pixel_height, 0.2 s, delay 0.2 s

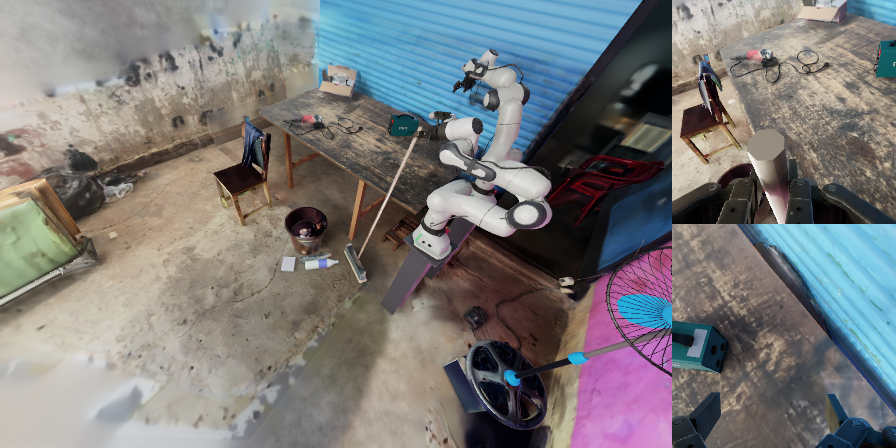R 1009 689 2016, -9 88 47, 98 -1 20, 88. L 490 654 1229, -39 56 73, 92 16 37, 23. Camera 1109, 6 75 65, 100 -8 0

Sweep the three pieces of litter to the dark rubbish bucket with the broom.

R458092420500500500501 L416135458500500500477
